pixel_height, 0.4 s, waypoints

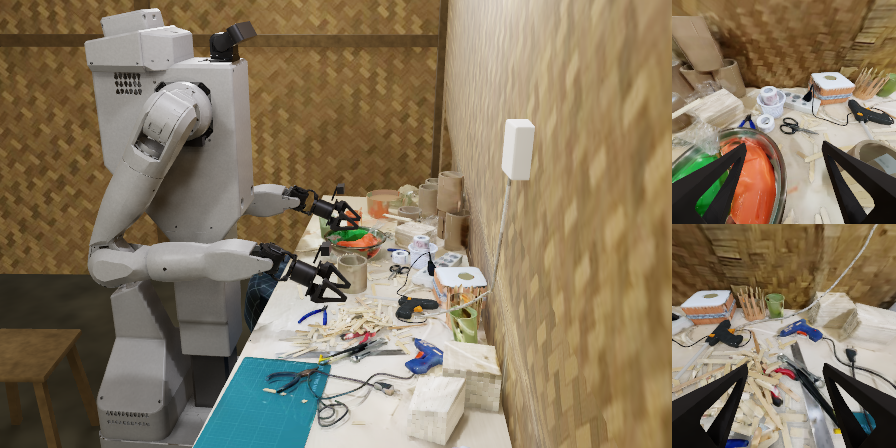R 21 733 1498, 92 37 -13, -12 -4 -99, 89. L 66 722 1994, 93 35 -12, -13 0 -99, 89. Camera 883, 0 34 94, 100 0 0

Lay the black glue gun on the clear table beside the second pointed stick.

L359225161510515506500
